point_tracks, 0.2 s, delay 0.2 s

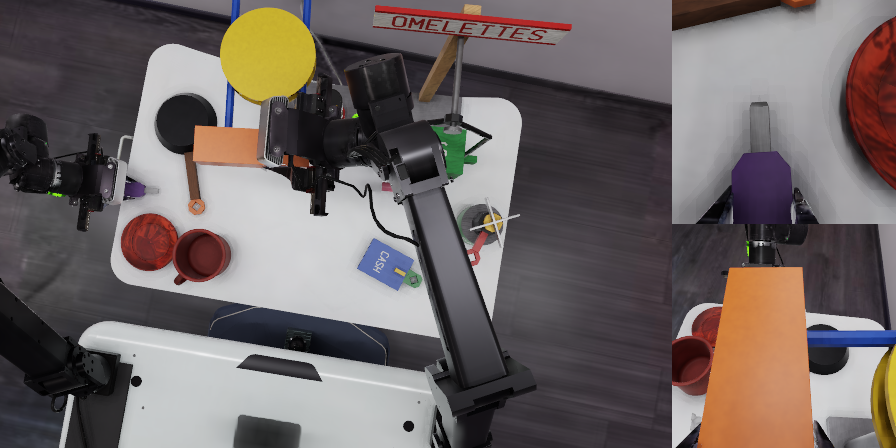R -79 -98 694, -82 -2 57, 5 -100 4, 46. L -387 -65 993, 63 12 76, -11 99 -6, 29. Camera 999, 0 -5 -100
0: (352.5, 142.2, 0.625)
1: (273.8, 173.7, 0.693)
2: (276.7, 123.4, 0.696)
10: (62.1, 177.2, 0.902)
11: (126.4, 202.1, 0.992)
12: (130.0, 176.3, 0.995)

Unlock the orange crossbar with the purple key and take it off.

0: (352.4, 142.5, 0.625)
1: (274.8, 156.1, 0.694)
2: (275.7, 140.9, 0.695)
10: (61.1, 176.1, 0.897)
11: (127.3, 193.2, 0.987)
12: (128.7, 182.5, 0.988)
